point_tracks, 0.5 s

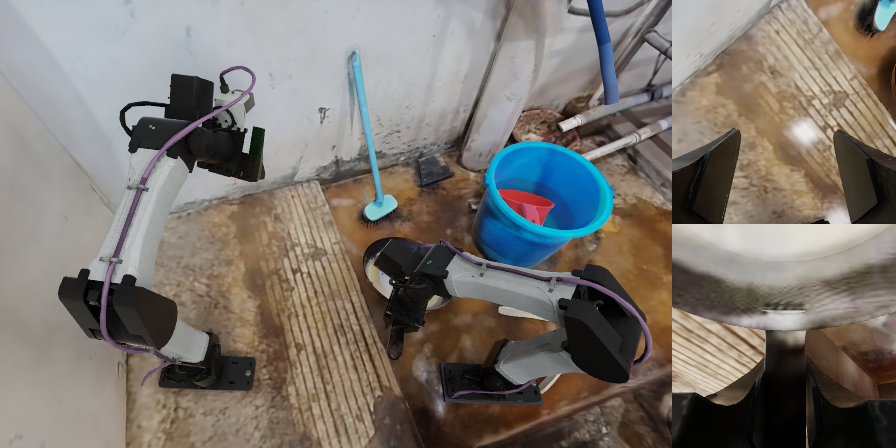R 131 230 832, -13 51 85, 92 39 -9, 24. L -190 -116 768, 30 -11 95, 93 27 -26, 77. Camera 877, 2 -55 -84
0: (410.3, 309.0, 0.730)
1: (385.1, 321.9, 0.834)
2: (403.4, 330.1, 0.830)
10: (208.0, 165.9, 0.654)
11: (264.9, 173.5, 0.755)
12: (224.6, 162.7, 0.780)

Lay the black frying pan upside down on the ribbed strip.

0: (407.5, 280.8, 0.708)
1: (380.5, 306.5, 0.797)
2: (388.1, 312.5, 0.793)
10: (236.3, 163.1, 0.661)
11: (298.9, 163.9, 0.736)
12: (264.0, 148.0, 0.776)
